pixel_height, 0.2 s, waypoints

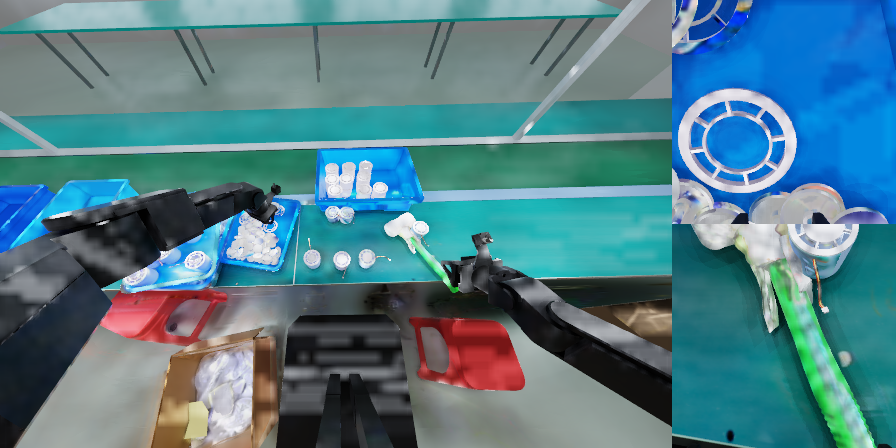R 320 509 169, -12 77 63, 98 1 19, 57. L -268 617 375, 1 100 4, 88 1 -48, 21. Base. Camera 692, -1 87 50, 100 1 0

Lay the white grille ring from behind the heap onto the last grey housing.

R454262183500500500501 L269220070500500500501 B500500500
